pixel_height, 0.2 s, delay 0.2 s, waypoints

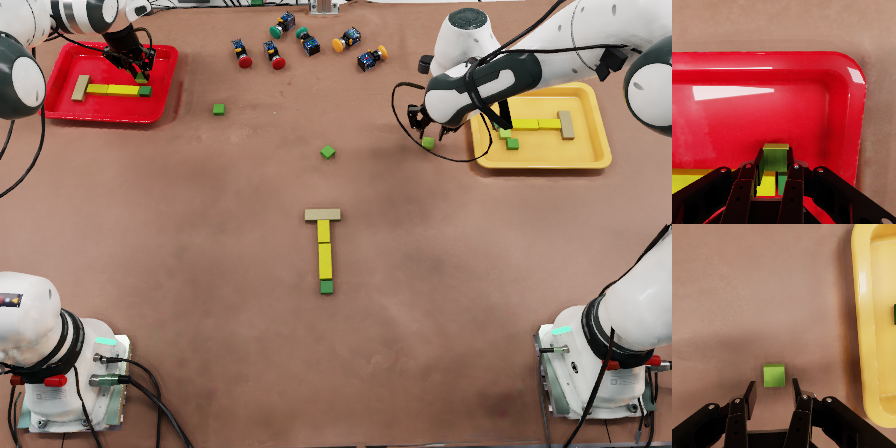R 223 969 676, 0 100 -1, 99 0 -13, 44. L -538 988 887, 0 100 -3, 100 0 -7, 27. Camera 1016, -1 91 41, 100 1 0

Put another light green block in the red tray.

R429141017501501499501 L142079022497500501473
